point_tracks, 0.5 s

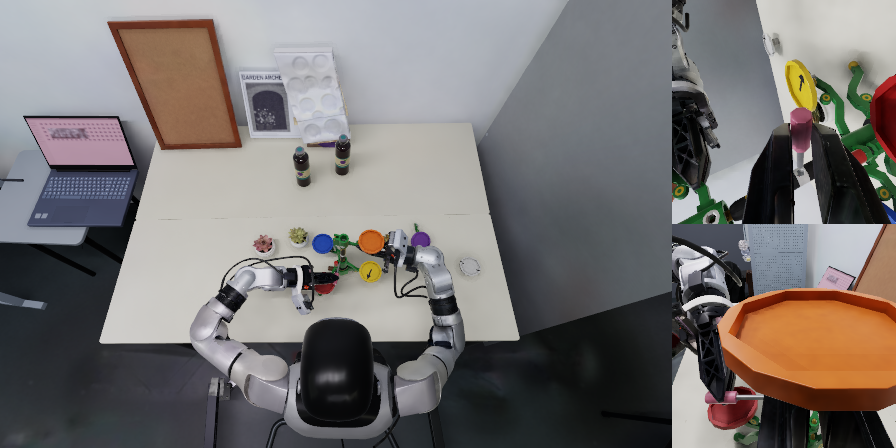R 62 52 864, -97 -20 10, 22 -87 43, 6. L -6 144 908, 90 9 43, -44 23 87, 10. Camera 1030, 1 -44 -90
0: (408.5, 255.0, 0.852)
1: (359.8, 249.6, 0.858)
2: (361.8, 240.3, 0.870)
10: (290.0, 277.3, 0.857)
11: (331.1, 279.1, 0.922)
12: (336.1, 278.0, 0.895)

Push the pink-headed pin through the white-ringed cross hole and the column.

0: (407.0, 257.7, 0.867)
1: (359.3, 251.5, 0.875)
2: (360.8, 244.5, 0.884)
10: (290.0, 277.4, 0.857)
11: (331.9, 279.0, 0.917)
12: (335.2, 278.3, 0.900)
